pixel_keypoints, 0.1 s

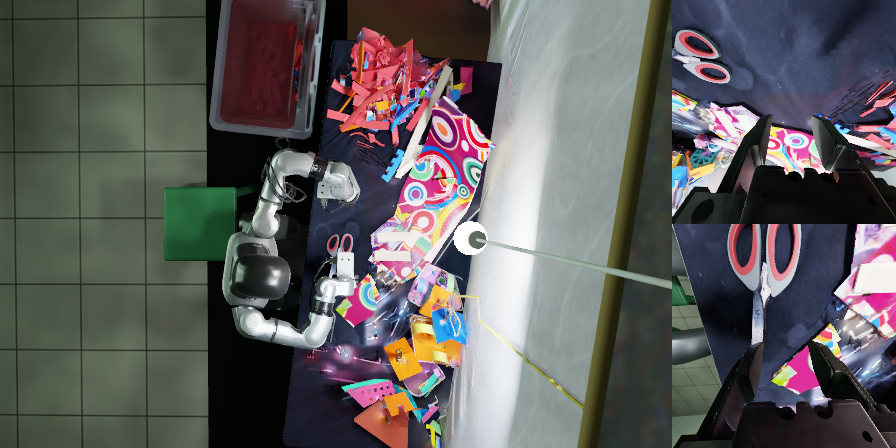R 30 167 1940, 4 -9 99, 100 6 -3, 48. L 52 -90 1889, 23 6 97, 10 -99 4, 44. Camera 2006, -3 2 -100

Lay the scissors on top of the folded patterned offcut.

R496587506488563503512570503 L509450500518439500516474500
